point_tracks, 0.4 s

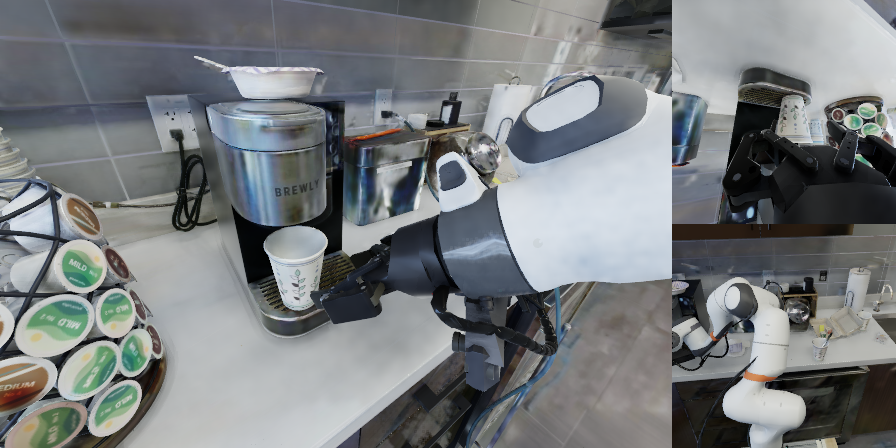R -1 74 359, -68 29 67, -55 40 -73, 88. Camera 370, 1 -87 -50
0: (413.2, 261.5, 0.279)
1: (355.4, 259.4, 0.399)
2: (310.3, 304.0, 0.320)

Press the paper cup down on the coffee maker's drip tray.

0: (438.7, 255.3, 0.265)
1: (374.5, 257.0, 0.387)
2: (331.6, 304.1, 0.310)
